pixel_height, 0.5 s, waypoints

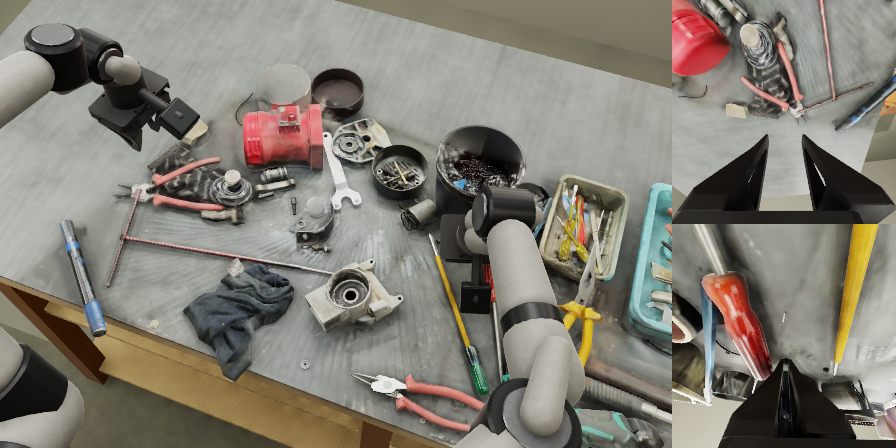R 211 933 515, 12 94 33, -99 9 9, 6. L -290 811 642, 0 100 -1, -51 -1 -86, 41. Camera 947, 0 86 51, 100 0 0

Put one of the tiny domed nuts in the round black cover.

R475239051500500499494 L144135137500500500502
